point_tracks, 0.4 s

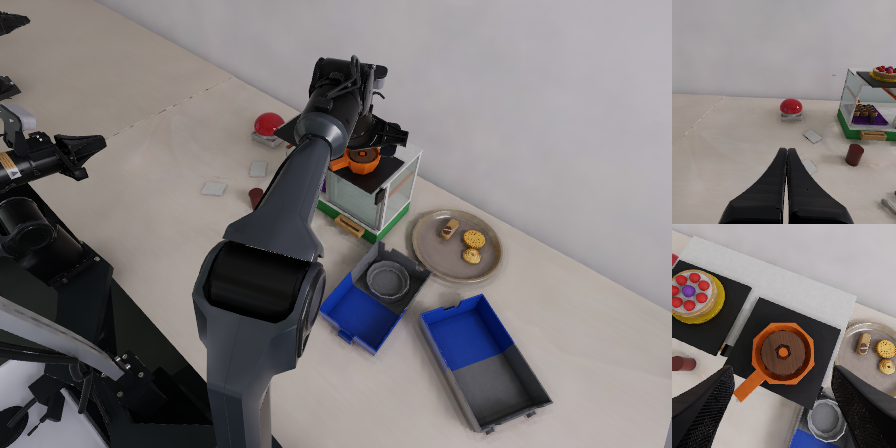R 42 -142 651, 15 9 98, 96 22 -17, 82. L -459 -157 710, 60 -46 66, 79 49 -38, 0. Camera 698, 0 -63 -78
0: (352.7, 118.0, 0.533)
1: (332.5, 138.4, 0.660)
2: (388.4, 149.0, 0.643)
10: (25.0, 164.5, 0.631)
11: (99.8, 144.6, 0.706)
12: (94.1, 140.4, 0.714)

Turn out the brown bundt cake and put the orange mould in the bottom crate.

0: (350.8, 120.5, 0.534)
1: (332.1, 140.1, 0.660)
2: (385.8, 147.9, 0.644)
10: (24.9, 164.5, 0.631)
11: (99.7, 144.5, 0.706)
12: (94.0, 140.3, 0.714)
